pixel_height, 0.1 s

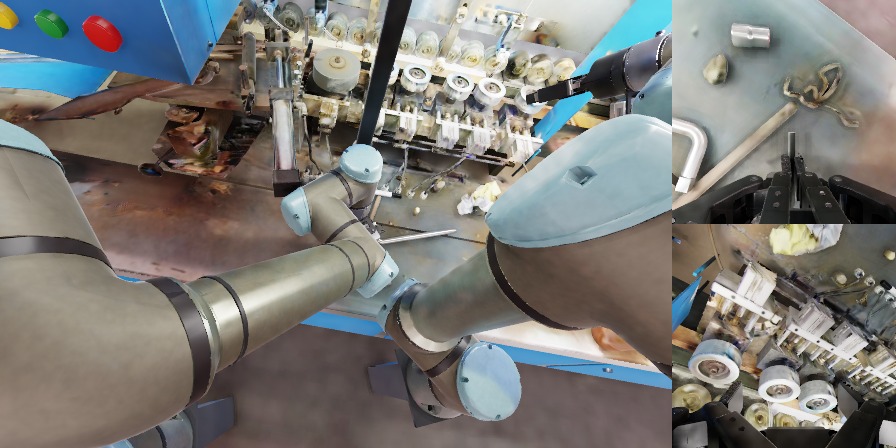R 507 426 560, -24 81 53, -91 0 -41, 87. L 100 727 313, 4 100 -7, -88 0 -47, 6. Camera 768, 9 89 45, 99 -10 0

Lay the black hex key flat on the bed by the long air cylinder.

R541096342 L344246063500538500494
